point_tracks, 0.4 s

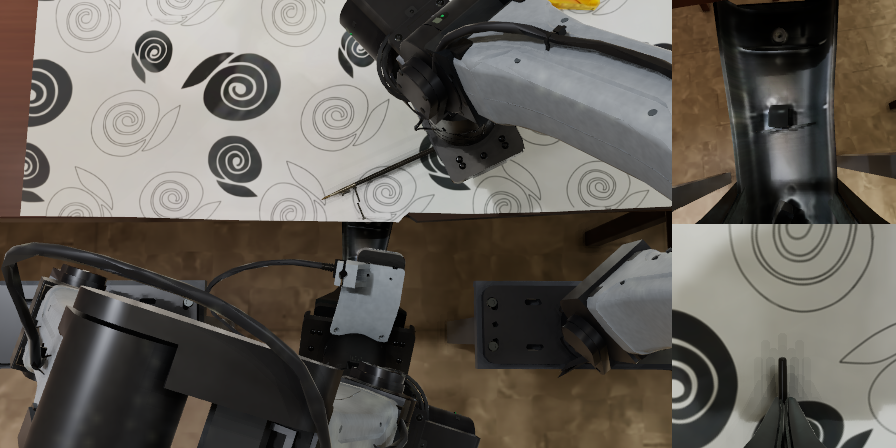R 123 -86 725, 21 7 98, 41 90 -15, 3. L 24 77 782, 7 -48 87, 99 14 0, 38. Camera 725, -1 -15 -99
0: (460.6, 103.7, 0.608)
1: (461.7, 121.3, 0.727)
2: (472.2, 142.5, 0.723)
10: (353.1, 377.9, 0.677)
11: (387.7, 304.1, 0.781)
12: (330.8, 296.1, 0.782)

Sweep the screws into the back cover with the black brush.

0: (467.1, 129.9, 0.605)
1: (470.0, 142.2, 0.723)
2: (479.3, 161.2, 0.721)
10: (353.1, 377.9, 0.677)
11: (369.1, 301.4, 0.781)
12: (349.5, 298.6, 0.782)
